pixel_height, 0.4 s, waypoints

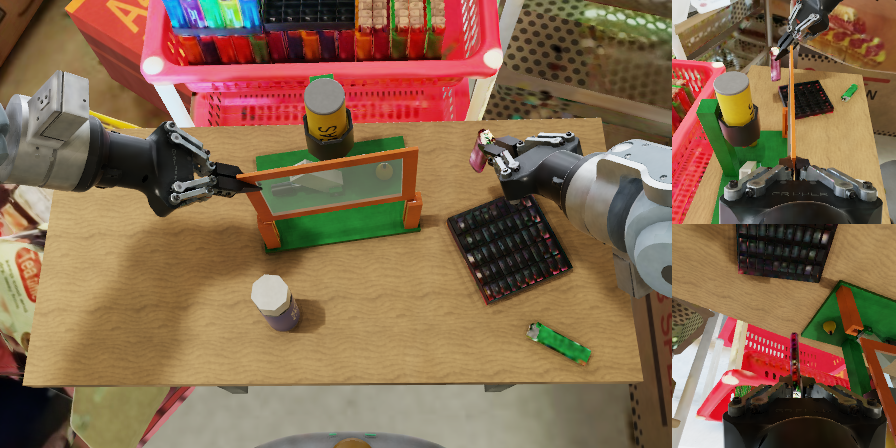R 145 669 334, -36 71 61, -87 -1 -50, 9. L -115 632 274, 73 67 10, 13 1 -99, 4. Camera 1364, -4 94 34, 100 4 0

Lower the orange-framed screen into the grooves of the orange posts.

R487145696500500500491 L258182731501500499496
